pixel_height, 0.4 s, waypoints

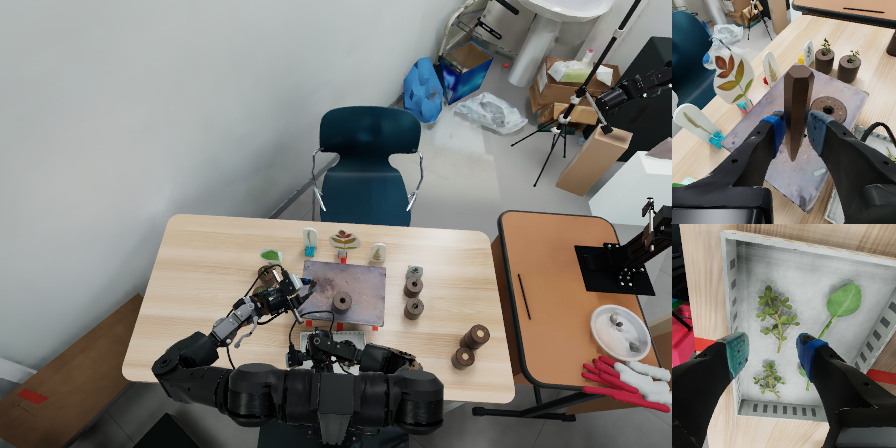R -16 1270 289, 0 100 -1, -18 1 98, 36. L -42 1049 444, 78 36 51, 50 13 -86, 17. Camera 1309, 2 85 52, 100 -2 0

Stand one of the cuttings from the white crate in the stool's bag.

R320363013500499501499 L312286261500500500483
